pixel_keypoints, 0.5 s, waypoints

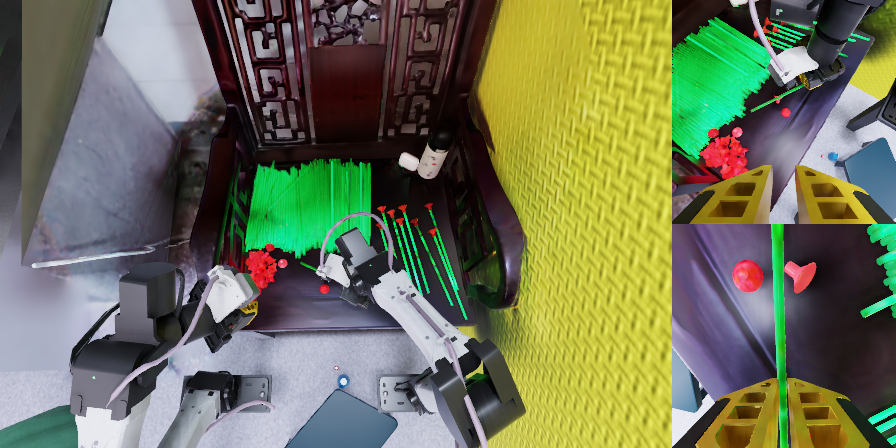R 46 153 847, -14 29 95, 43 -85 32, 4. L -155 137 620, 59 -11 80, 58 75 -33, 13. Camera 906, -2 -36 -93

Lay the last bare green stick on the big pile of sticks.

R506519516498534520504529515 L351649500418626500409604500
